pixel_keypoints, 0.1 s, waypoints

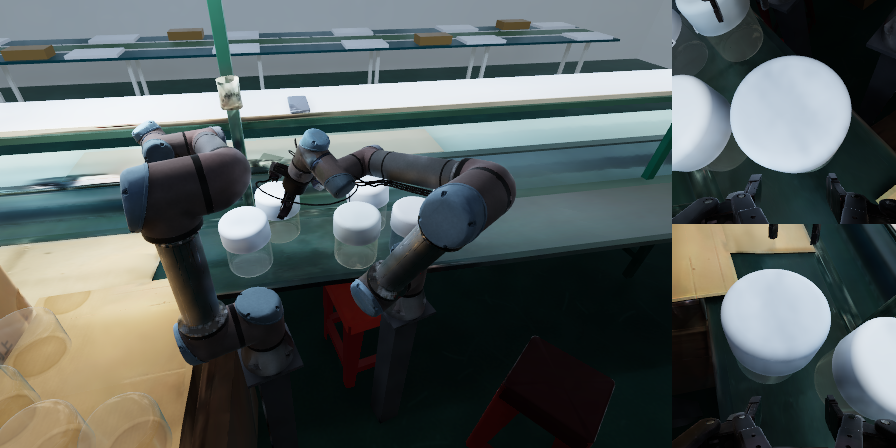R -174 -48 1229, -39 59 71, 10 -74 67, 60. L -416 -61 1257, 42 68 60, -40 74 -54, 60. Camera 969, 0 -79 -61

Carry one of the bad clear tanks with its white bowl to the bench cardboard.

R456448499441494501447473497 L354436507370489503385461508
